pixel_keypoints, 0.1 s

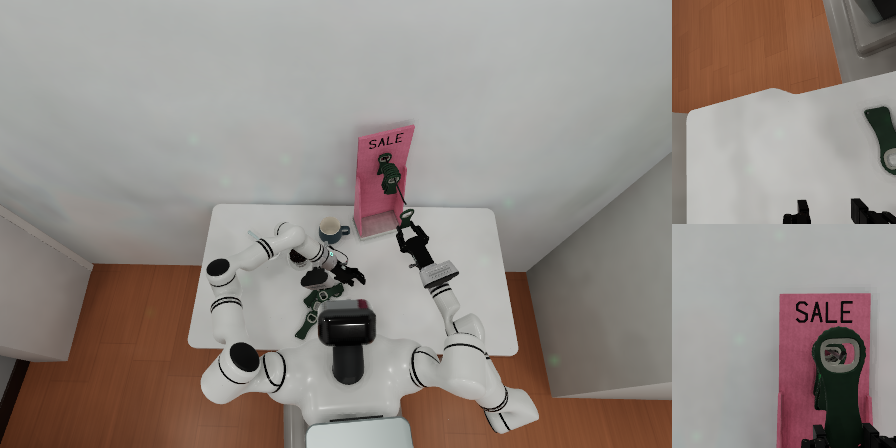R 209 12 1173, -37 -81 45, 93 -35 13, 35. L 66 186 1274, 61 50 62, -78 22 59, 40. Camera 1411, -1 -46 -89

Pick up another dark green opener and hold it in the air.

R586552507568501507575498503 L499561525509579533521586537
